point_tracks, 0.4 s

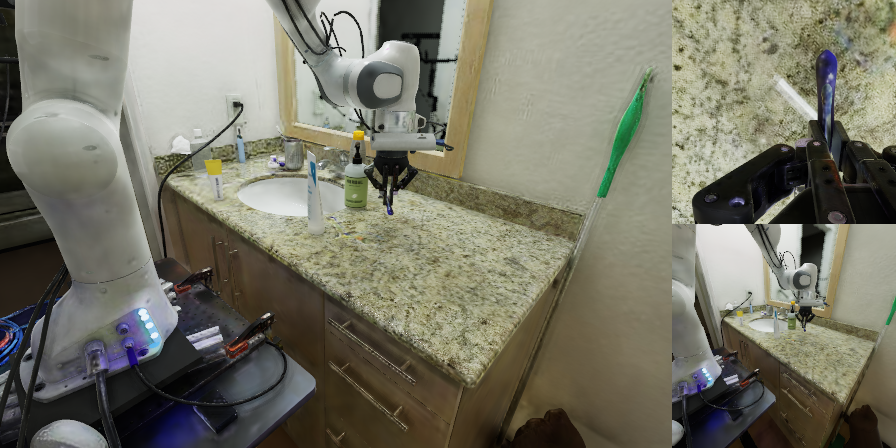R 131 -61 832, -1 90 44, -100 -2 2, 12. Camera 382, 1 -90 -44
0: (391.8, 152.7, 0.779)
1: (394.1, 199.9, 0.831)
2: (381.6, 199.7, 0.832)

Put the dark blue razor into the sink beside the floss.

0: (391.8, 151.0, 0.778)
1: (391.8, 198.4, 0.830)
2: (383.9, 198.3, 0.830)
